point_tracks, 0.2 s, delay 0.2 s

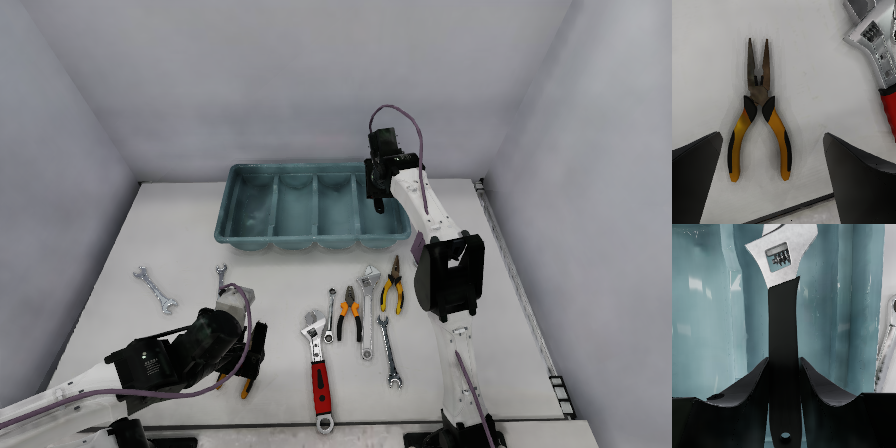R 113 -83 927, -3 -4 100, 100 -2 3, 23. L -194 259 698, 23 1 97, 95 19 -23, 86. Camera 799, 0 -62 -79
0: (384.6, 191.1, 0.807)
1: (369.2, 193.8, 0.926)
2: (385.0, 193.5, 0.927)
10: (207.4, 373.6, 0.582)
11: (265.6, 356.2, 0.686)
12: (219.9, 342.2, 0.711)

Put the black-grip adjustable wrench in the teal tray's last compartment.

0: (387.2, 188.2, 0.798)
1: (375.7, 190.0, 0.917)
2: (383.0, 189.8, 0.918)
10: (206.5, 378.5, 0.591)
11: (260.7, 364.4, 0.700)
12: (214.3, 349.1, 0.718)
